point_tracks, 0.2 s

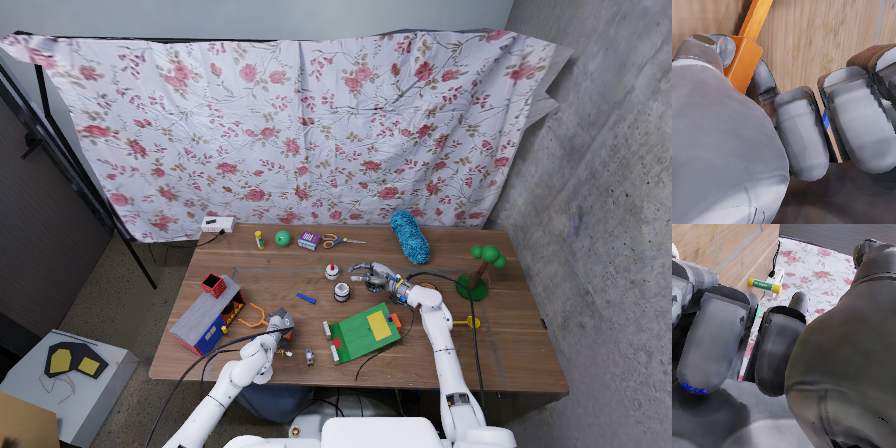R 57 186 1213, -98 19 -9, 14 24 -96, 46, tips -62 -140 231, -59 -196 231, -26 -143 131, -7 -150 124, 12 -154 121. L -232 394 1286, -56 22 80, 48 -70 53, 15, tips -50 153 224, -51 177 225, -20 146 129, -1 149 124, 18 153 119. Camera 1251, 0 -66 -75
0: (384.5, 269.2, 1.224)
1: (350.4, 272.5, 1.244)
2: (353.8, 279.7, 1.181)
3: (-0.062, -0.140, 0.231)
4: (-0.059, -0.196, 0.231)
5: (-0.026, -0.143, 0.131)
6: (-0.007, -0.150, 0.124)
7: (0.012, -0.154, 0.121)
10: (289.1, 328.8, 1.191)
11: (277.3, 324.1, 1.296)
12: (272.0, 332.1, 1.277)
13: (-0.050, 0.153, 0.224)
14: (-0.051, 0.177, 0.225)
15: (-0.020, 0.146, 0.129)
16: (-0.001, 0.149, 0.124)
17: (0.018, 0.153, 0.119)

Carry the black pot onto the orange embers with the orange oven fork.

0: (384.4, 269.1, 1.224)
1: (350.2, 272.3, 1.245)
2: (353.8, 279.8, 1.180)
3: (-0.061, -0.141, 0.231)
4: (-0.059, -0.195, 0.231)
5: (-0.026, -0.142, 0.131)
10: (289.4, 329.4, 1.197)
11: (276.6, 326.3, 1.298)
12: (273.5, 330.8, 1.287)
